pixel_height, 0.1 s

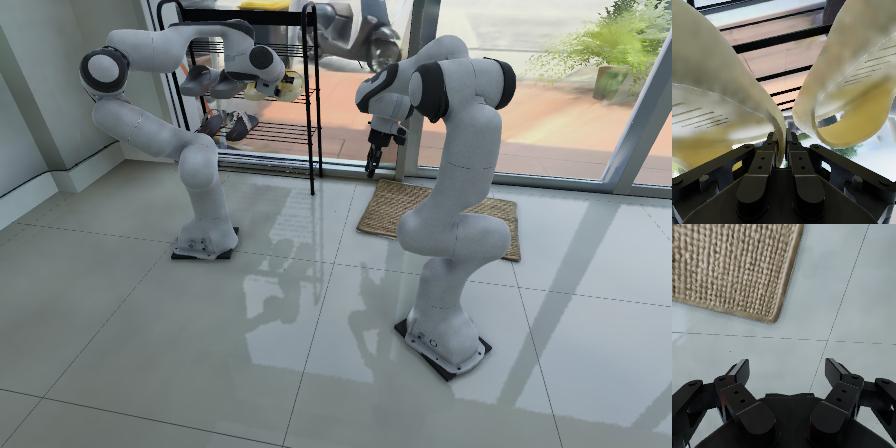R 117 655 1193, -25 94 -22, 0 -22 -97, 85. L -210 426 1528, 5 44 90, -94 -27 19, 6. Camera 894, 0 59 81, 100 0 0

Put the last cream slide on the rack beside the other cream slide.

R369174239500500500501 L283079466500501499494
